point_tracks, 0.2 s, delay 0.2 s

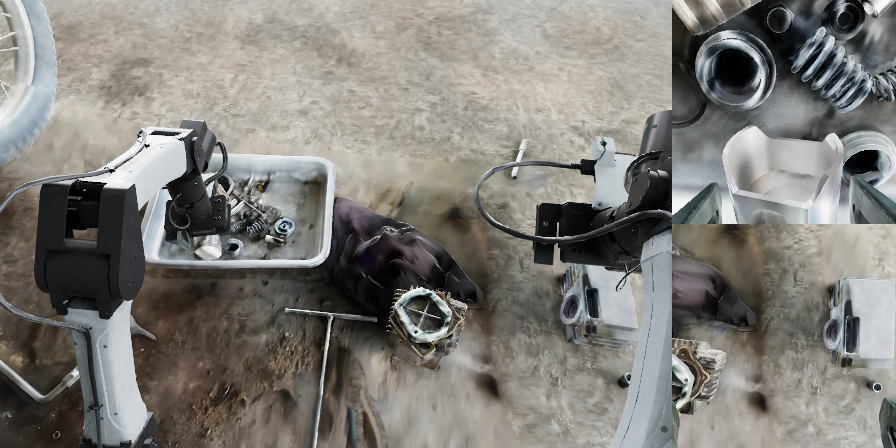R 298 27 627, 4 16 99, 99 10 -6, 98. L -240 31 946, 0 59 81, 99 -10 7, 64. Camera 830, 0 -58 -81
0: (630.8, 231.8, 0.509)
1: (530.4, 241.5, 0.630)
2: (629.3, 251.4, 0.623)
10: (191.0, 200.0, 0.849)
11: (228.8, 238.6, 0.949)
12: (182.8, 243.2, 0.943)

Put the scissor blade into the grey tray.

0: (630.8, 231.7, 0.508)
1: (530.3, 241.3, 0.630)
2: (629.2, 251.2, 0.623)
10: (177.8, 184.2, 0.803)
11: (219.2, 223.2, 0.907)
12: (170.9, 230.6, 0.898)
